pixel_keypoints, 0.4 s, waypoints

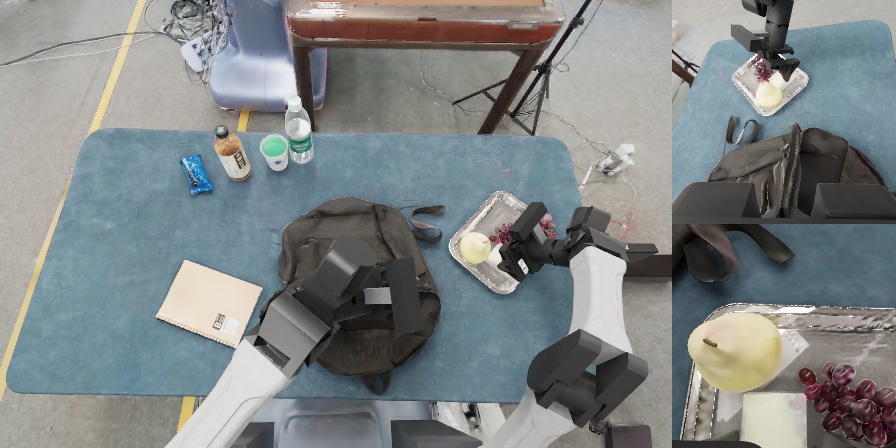R 428 82 879, -41 -6 91, 69 -67 26, 73. L 74 110 619, 71 0 70, 11 99 -12, 8. Camera 878, 0 -38 -92

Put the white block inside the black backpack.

R715567519657577513679536519 L493608501544604501543585500
